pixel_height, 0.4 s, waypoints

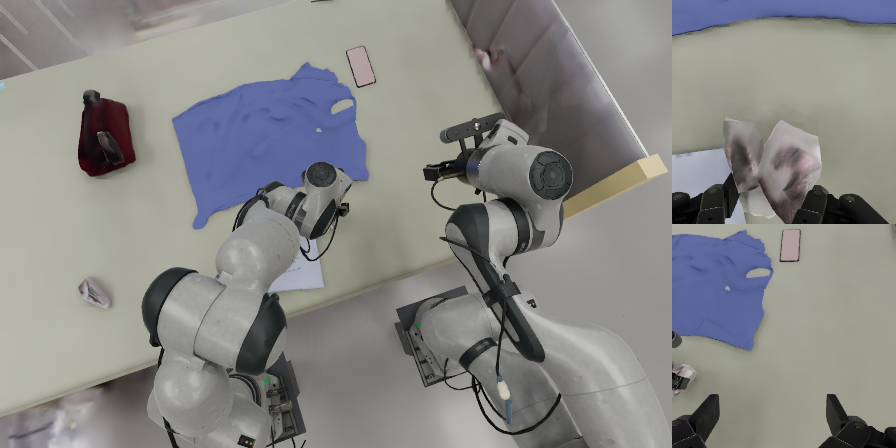R 258 822 377, -16 87 46, 95 0 31, 89. L -30 1156 345, 1 100 1, 100 -1 7, 52. Camera 1226, 0 96 27, 100 0 0

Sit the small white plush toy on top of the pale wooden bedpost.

R446163404 L337212074499500501460
